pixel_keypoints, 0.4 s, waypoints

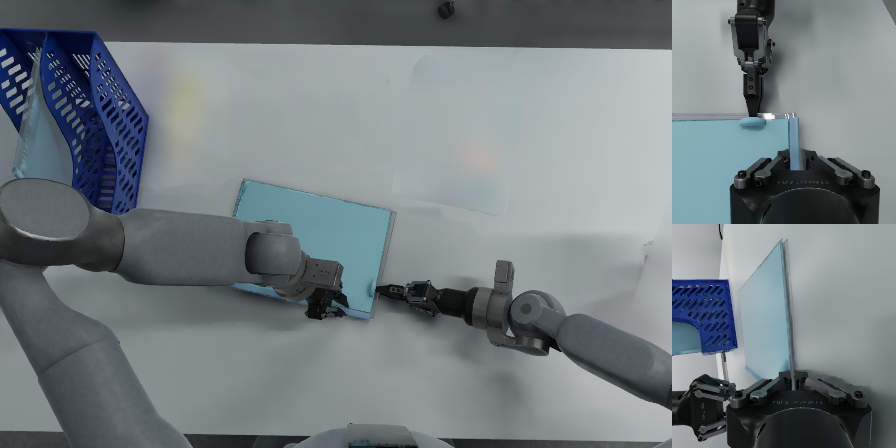R 82 123 1258, -88 -12 45, 36 44 82, 5. L 17 159 1235, 41 39 83, -24 92 -31, 15. Camera 1249, 0 -30 -96

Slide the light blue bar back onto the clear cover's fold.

R603614500541595502545600498 L484599499511635501513620498
